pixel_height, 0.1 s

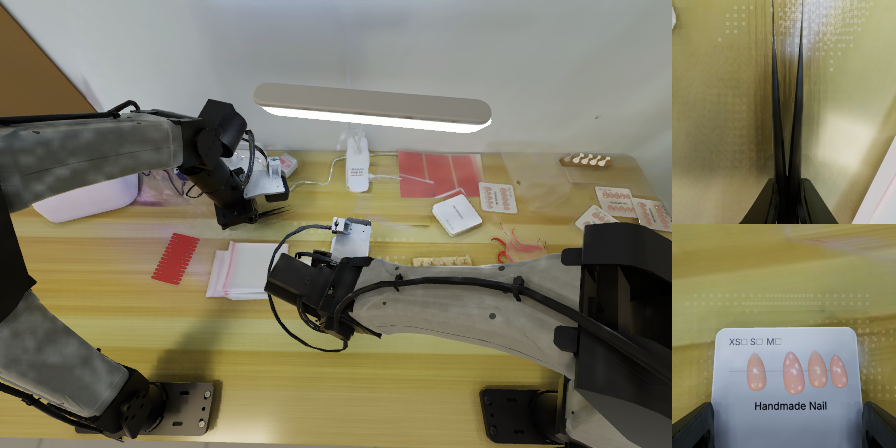R 17 534 203, 10 76 65, 99 1 -16, 72. L -176 524 297, 16 98 6, 33 0 -94, 12. Camera 558, -1 88 47, 100 1 0

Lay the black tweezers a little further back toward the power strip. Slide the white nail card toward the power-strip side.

R346263020498488500497 L248211031499501500497
